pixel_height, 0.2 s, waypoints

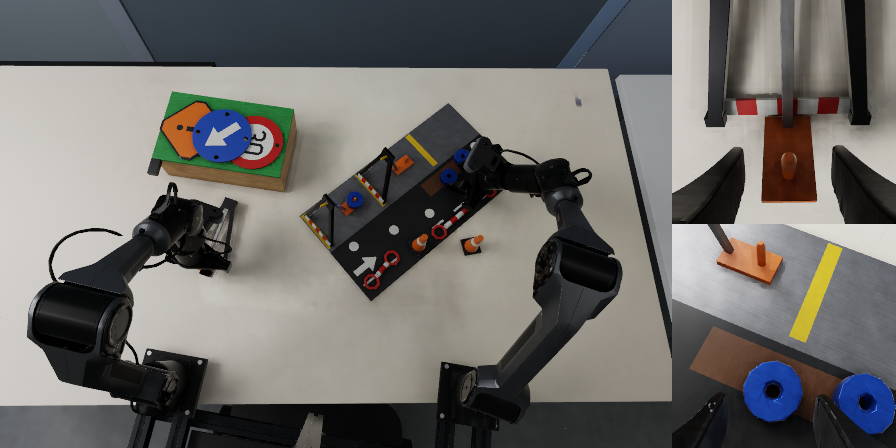R 290 939 410, -56 76 31, 49 1 87, 50. L -276 937 201, -5 99 -15, 94 0 -34, 52. Camera 970, 1 95 30, 100 -1 0

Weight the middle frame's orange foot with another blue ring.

R453176024501501500500 L199266033500500500501
